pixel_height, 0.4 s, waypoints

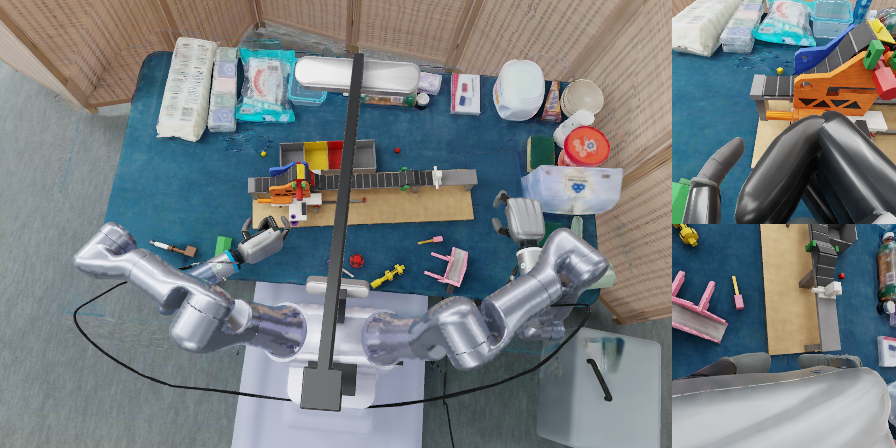R 397 1131 370, -46 81 35, 4 -38 92, 27, tips -11 99 118, -23 129 134, -28 81 85, -45 82 78, -63 85 73. L -181 1183 366, -8 59 80, 100 2 9, 73, tips -1 78 136, 12 145 149, 16 84 79, 34 89 74, 51 87 66. Camera 1304, 0 96 29, 100 0 0

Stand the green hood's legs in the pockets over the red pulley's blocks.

R503220183507509499507t500500500i500500500 L258223118481490485506t500500500i500500500m500500500
